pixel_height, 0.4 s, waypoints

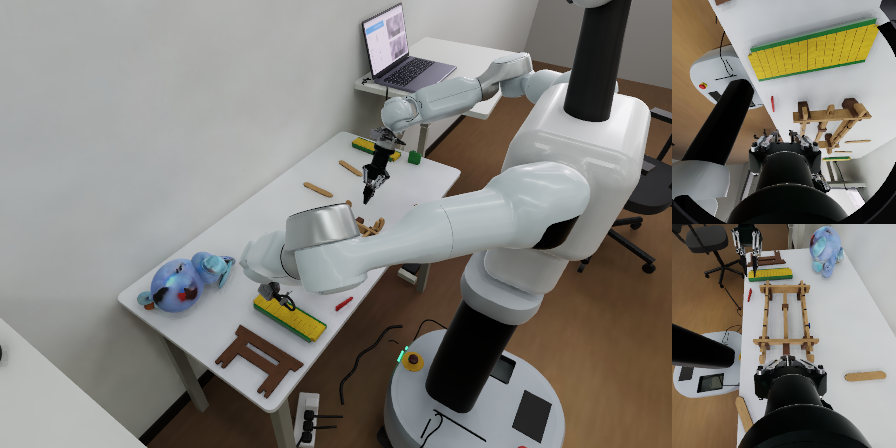R 95 852 1051, -30 89 -35, -76 0 65, 6. L -7 857 737, 51 71 49, -69 0 72, 24. Camera 962, 0 67 74, 100 0 0

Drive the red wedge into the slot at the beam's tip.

R366201111501500500499 L334296067501500500499
